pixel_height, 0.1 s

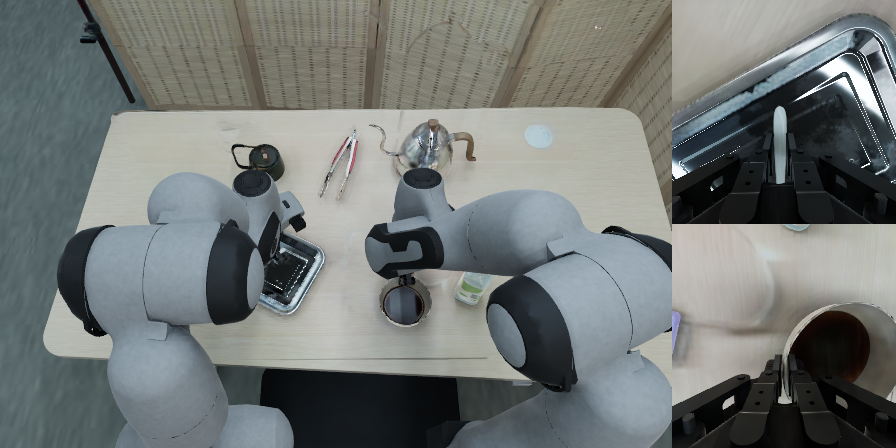R 153 1088 404, 0 97 -22, -1 -22 -97, 5. L -159 1116 479, -1 100 0, 55 0 -83, 11. Camera 1140, 0 89 45, 100 0 0

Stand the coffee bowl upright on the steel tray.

R405277063500500499495 L270246068500500500489
